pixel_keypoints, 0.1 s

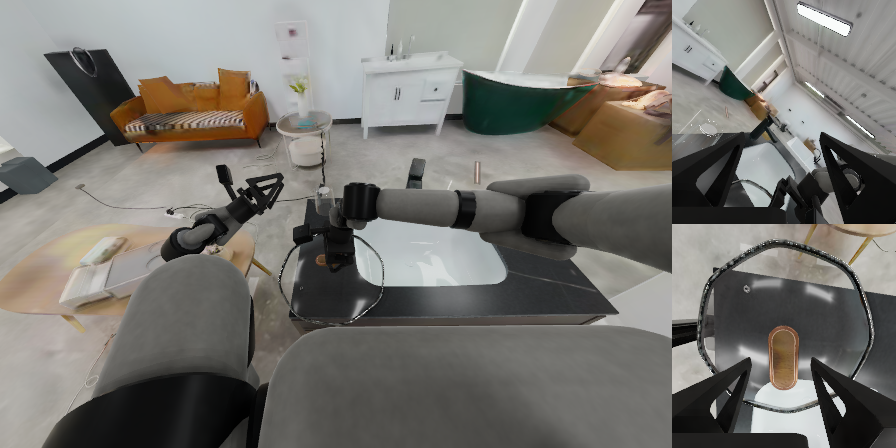R -9 91 579, -19 71 68, -13 -70 70, 72. L -144 -105 539, 75 -64 19, 23 -2 -97, 90. Base. Camera 554, -5 -70 -72

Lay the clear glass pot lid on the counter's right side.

R505508511498577505494532514 L404482500443431507444444494 B500500500
